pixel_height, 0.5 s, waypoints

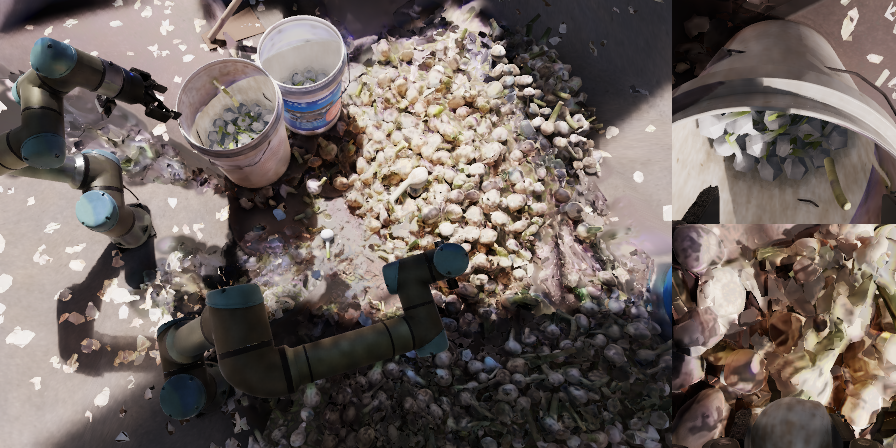R 322 1139 182, 23 97 12, -26 -5 96, 45. L -444 926 591, 42 88 23, -49 1 87, 88. Camera 1352, 0 96 26, 100 0 0

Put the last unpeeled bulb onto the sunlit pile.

R473255167503487492460
